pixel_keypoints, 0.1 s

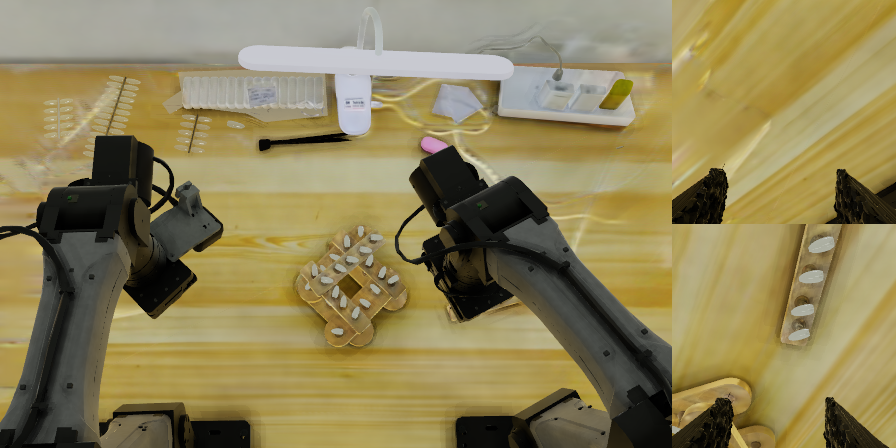R 150 80 889, 2 34 94, 46 83 -32, 47. L -216 70 874, 0 31 95, 72 66 -22, 54. Camera 967, 0 -30 -96

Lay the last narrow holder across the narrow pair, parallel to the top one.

R659561506627558507652635508 L298546500345618500304553501
